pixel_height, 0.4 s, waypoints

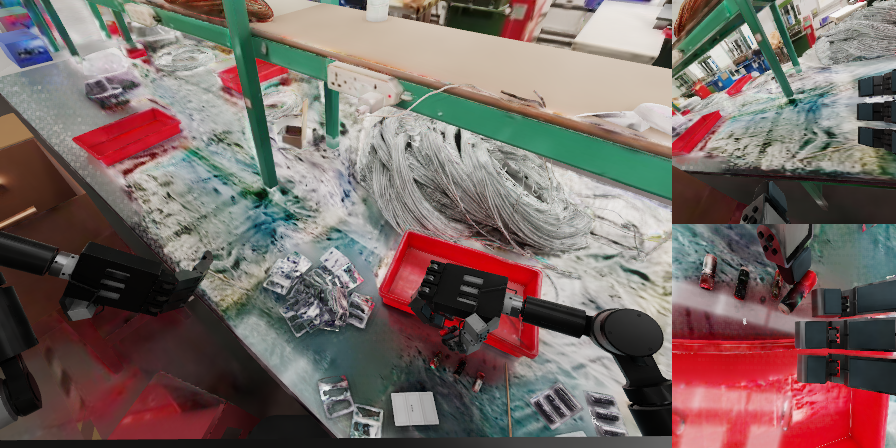R 226 686 323, 14 98 -11, 38 -16 -91, 7, tips -111 -71 126, -96 -93 110, -63 -100 113, -41 -119 108. L -424 570 422, -31 35 89, 95 5 31, 114, tips -111 41 144, -161 174 130, -136 197 129, -109 215 122. Base. Camera 768, -1 72 69, 100 1 0

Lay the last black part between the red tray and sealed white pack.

R421348074500459500499t500500500i500500500r501501500 Lt500500500i500500500m501499500
